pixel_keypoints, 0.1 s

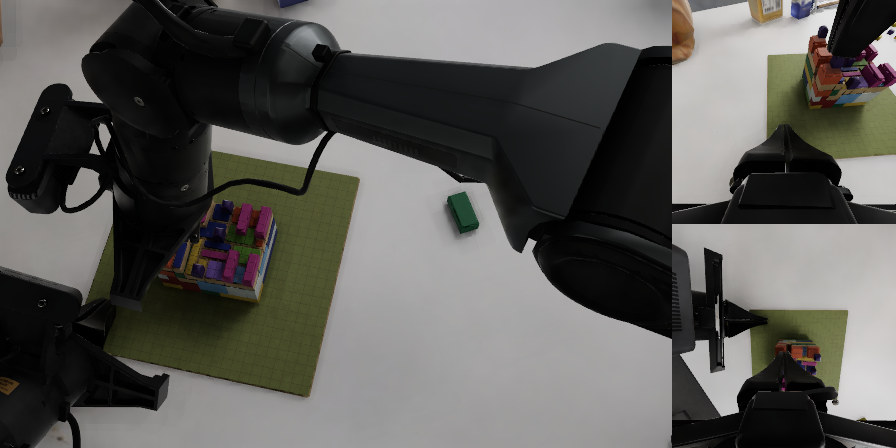R -126 8 659, -15 43 89, 21 -87 45, 0. L -184 72 710, 23 -38 90, 96 26 -14, 0. Camera 688, -2 -40 -92

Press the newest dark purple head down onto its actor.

R325380479326525482335488483 L189763503282650505259641505
